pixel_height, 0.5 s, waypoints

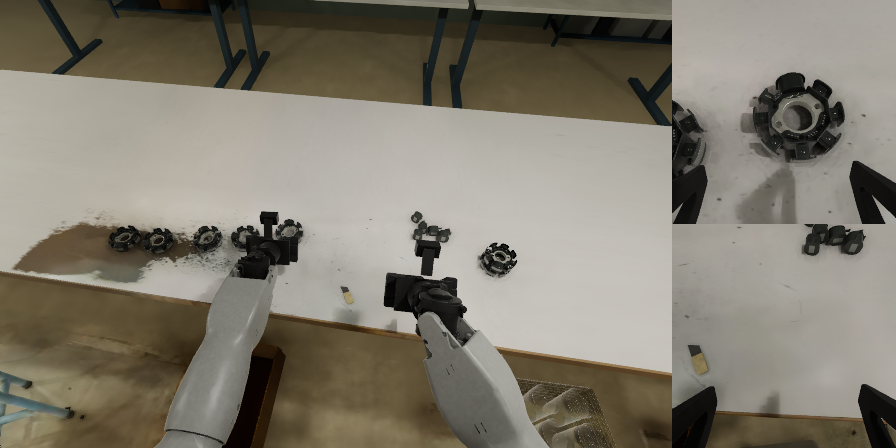R 164 643 320, 6 77 64, 99 1 -11, 89. L -168 772 521, 6 61 79, 100 0 -7, 89. Base. Head 0 53. Camera 836, 0 80 60, 100 1 0

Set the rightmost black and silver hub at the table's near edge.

R415285193 L289237023499501500500 B500500500
